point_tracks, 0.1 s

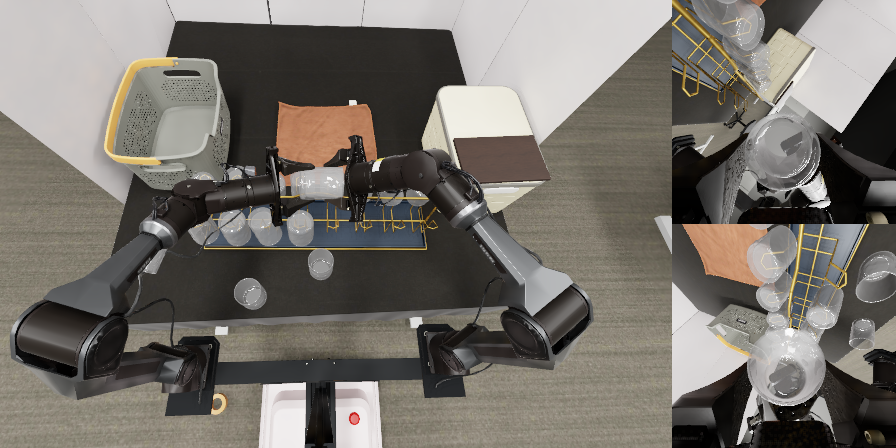R -9 -85 624, -68 0 74, 0 100 0, 65. L -59 -85 627, 89 -20 42, 4 -87 -50, 65. Camera 850, 4 -40 -92
0: (376.3, 176.5, 0.535)
1: (331.6, 162.7, 0.624)
2: (331.6, 203.6, 0.624)
10: (249.9, 192.5, 0.577)
11: (307.4, 163.6, 0.606)
12: (307.9, 201.7, 0.648)

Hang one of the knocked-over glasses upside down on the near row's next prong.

0: (376.5, 176.4, 0.535)
1: (331.8, 165.1, 0.624)
2: (331.8, 200.9, 0.624)
10: (251.1, 191.6, 0.575)
11: (308.5, 164.8, 0.607)
12: (308.8, 198.9, 0.645)
